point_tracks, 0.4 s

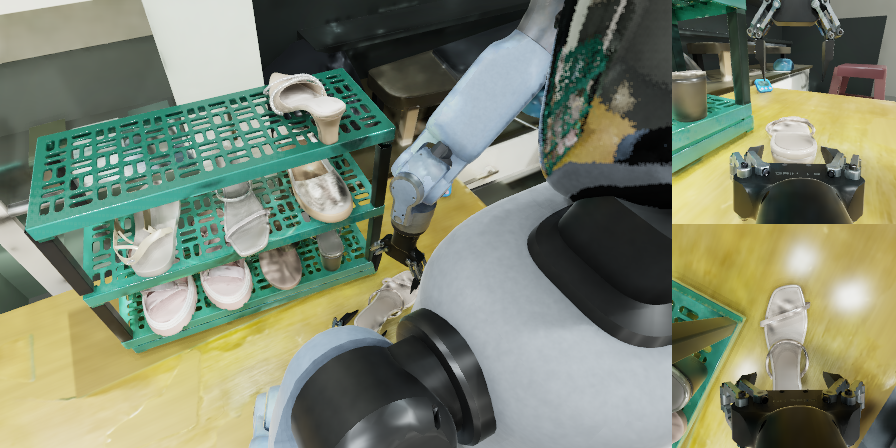R 128 126 893, -7 71 70, 78 48 -41, 91. L 80 222 917, 60 -38 70, 78 48 -41, 79. Camera 887, 0 -66 -75
0: (403.4, 244.2, 0.809)
1: (373.2, 267.8, 0.916)
2: (414.9, 294.4, 0.870)
10: (339.9, 353.4, 0.833)
11: (389.2, 334.3, 0.897)
12: (353.9, 309.3, 0.937)

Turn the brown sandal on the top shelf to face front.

0: (398.5, 248.9, 0.805)
1: (369.4, 271.6, 0.914)
2: (411.5, 298.6, 0.867)
10: (340.7, 353.6, 0.833)
11: (390.2, 334.6, 0.896)
12: (354.6, 309.5, 0.937)
